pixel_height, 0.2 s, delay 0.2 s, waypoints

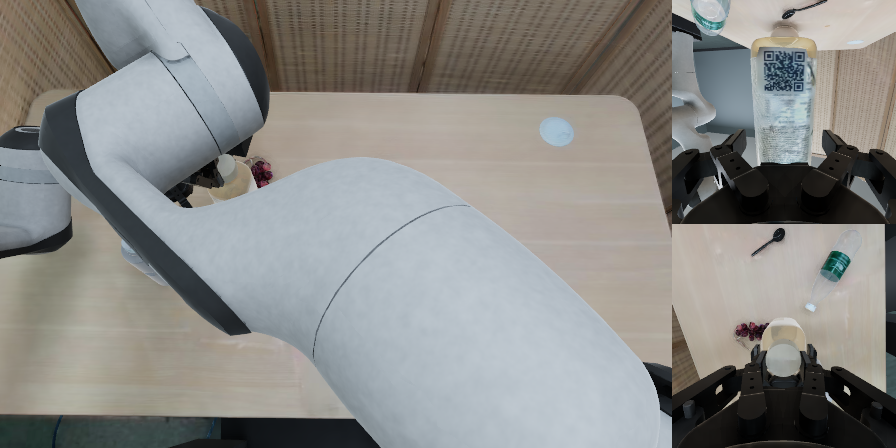R -165 578 306, 0 100 1, -20 1 -98, 35. L -175 662 309, 98 -2 -19, 19 -1 98, 85. Camera 894, 0 94 35, 100 0 0

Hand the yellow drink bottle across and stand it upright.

R215164316499500501465 L230191223500500502501
